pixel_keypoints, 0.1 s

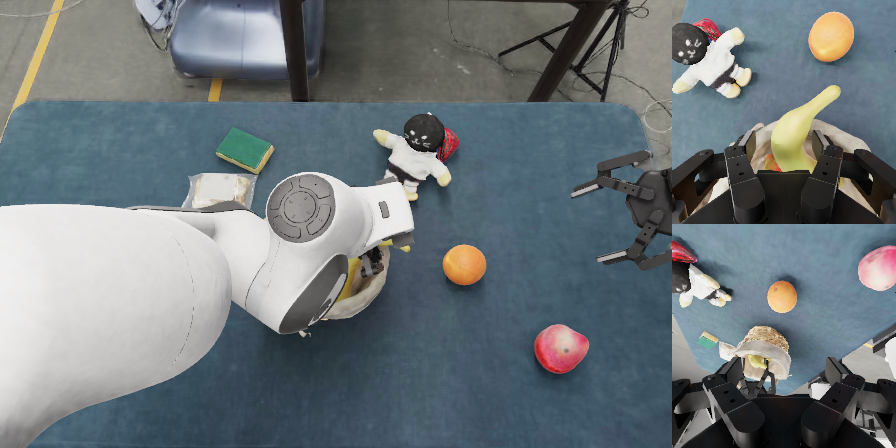R 347 3 641, -64 33 69, 28 94 -18, 85. L 57 19 767, 28 11 96, 25 95 -18, 58. Camera 859, -1 -41 -91

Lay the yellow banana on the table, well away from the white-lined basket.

R851455496736448497767560496 L517507500
